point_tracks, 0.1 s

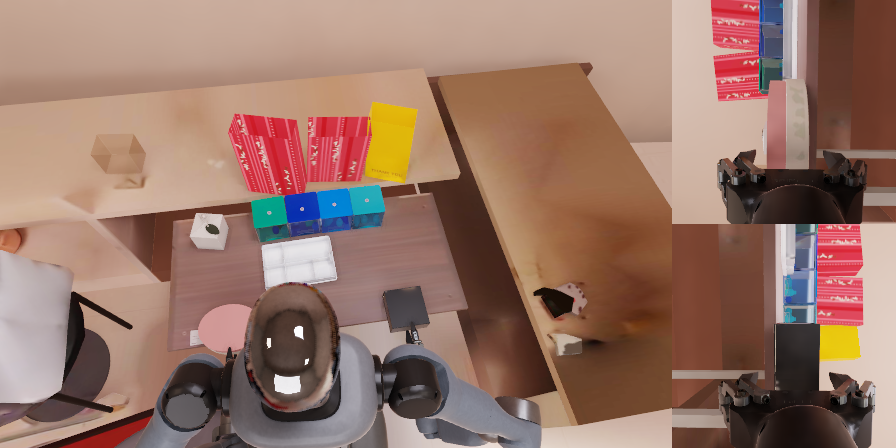R 251 351 1380, -13 -86 49, 1 -49 -87, 90. L -341 421 1332, -13 -87 48, -2 49 87, 88. Camera 1399, 1 -48 -88
0: (417.6, 363.0, 1.321)
1: (406.8, 331.0, 1.427)
2: (412.3, 322.3, 1.332)
10: (232.7, 390.3, 1.274)
11: (235.9, 354.9, 1.379)
12: (229.1, 347.9, 1.285)

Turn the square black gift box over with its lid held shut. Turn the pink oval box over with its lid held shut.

0: (416.8, 356.3, 1.329)
1: (406.1, 324.7, 1.433)
2: (411.5, 316.1, 1.339)
10: (232.3, 383.8, 1.281)
11: (235.2, 349.1, 1.386)
12: (228.2, 341.8, 1.292)
